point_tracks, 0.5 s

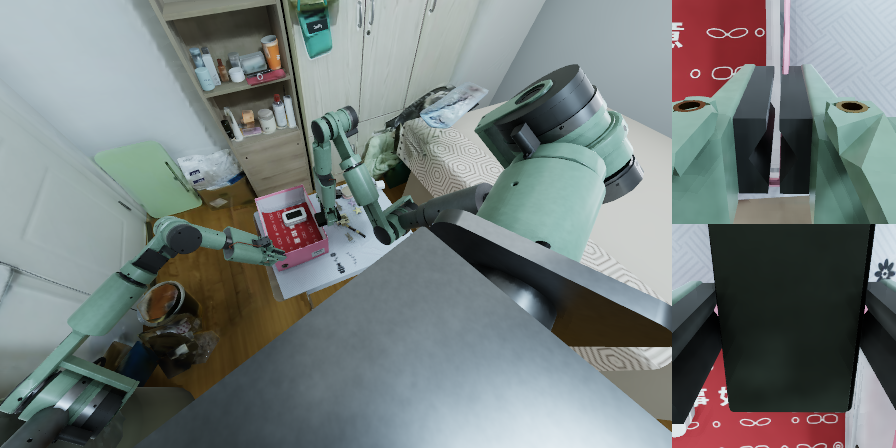R -32 -28 807, 1 57 82, 37 76 -54, 50. L -184 104 760, 53 28 80, 39 76 -52, 3. Base. Head -38 55. Camera 787, 0 -57 -82
0: (325.3, 192.8, 0.708)
1: (323.7, 209.0, 0.825)
2: (330.5, 223.6, 0.788)
10: (250.7, 248.2, 0.664)
11: (281.5, 258.2, 0.754)
12: (279.7, 252.5, 0.766)
base: (0.000, 0.000, 0.000)
head: (-0.657, 0.966)

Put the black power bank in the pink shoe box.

0: (284.2, 197.8, 0.698)
1: (288.4, 214.0, 0.814)
2: (293.6, 227.9, 0.779)
10: (250.6, 248.2, 0.664)
11: (281.3, 257.8, 0.755)
12: (279.8, 252.8, 0.765)
head: (-0.655, 0.965)
